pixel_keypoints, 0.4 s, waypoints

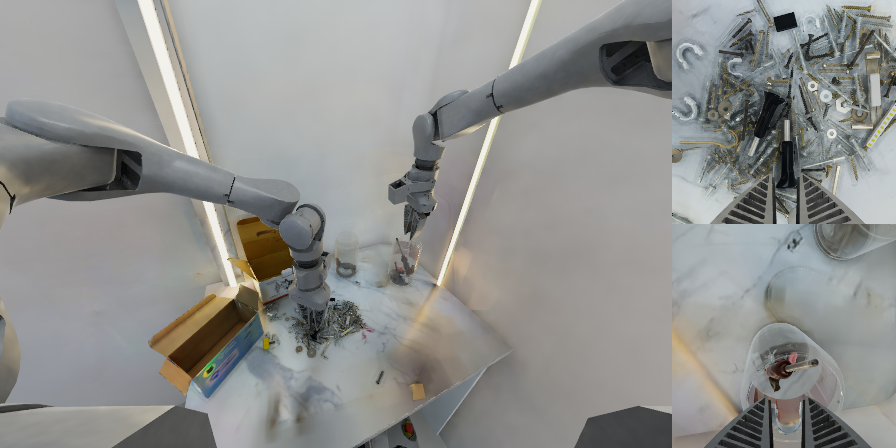R 253 33 697, 6 79 61, -28 -57 77, 23. L -63 287 590, 0 86 51, 94 18 -30, 16. Base. Camera 603, 0 -86 -51

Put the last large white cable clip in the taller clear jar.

R580470500577518506571510495 L476608501485654498472646502 B500500500
